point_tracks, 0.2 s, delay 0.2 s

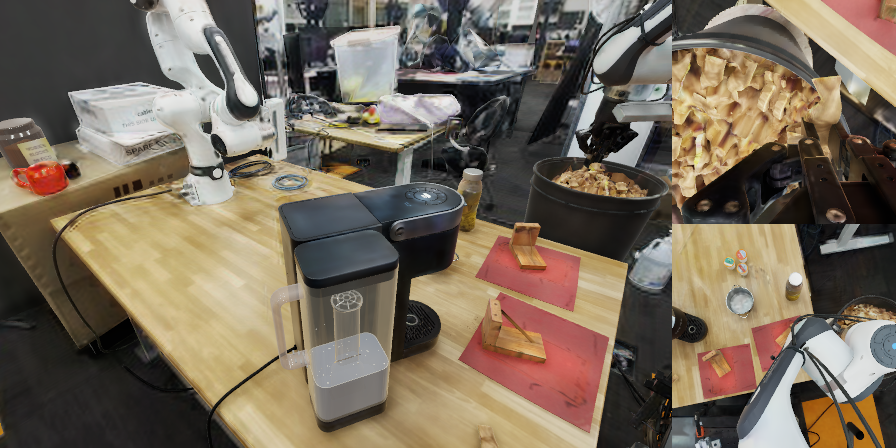R 659 -159 855, 6 77 63, -100 1 8, 15. Camera 542, -2 -87 -50
0: (614.5, 116.4, 0.779)
1: (599.7, 161.9, 0.854)
2: (585.3, 162.3, 0.856)

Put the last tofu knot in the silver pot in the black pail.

0: (632.4, 132.8, 0.845)
1: (616.0, 172.9, 0.922)
2: (607.3, 172.1, 0.929)
